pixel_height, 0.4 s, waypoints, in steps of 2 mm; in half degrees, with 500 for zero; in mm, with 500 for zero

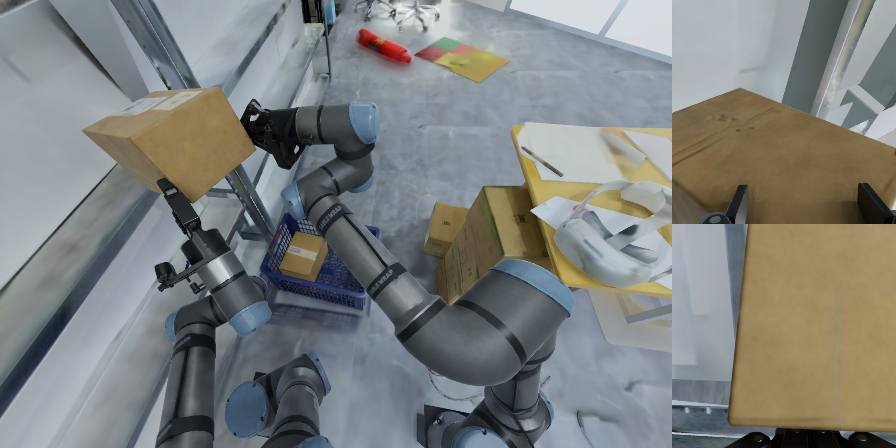R -260 362 504, -96 15 23, -13 -99 7, 0. L -363 357 333, -50 -52 69, 50 -83 -27, 75. Camera 1328, -7 84 54, 100 8 0

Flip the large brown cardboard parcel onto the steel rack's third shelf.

R231133484501498500499 L169187485499501501499
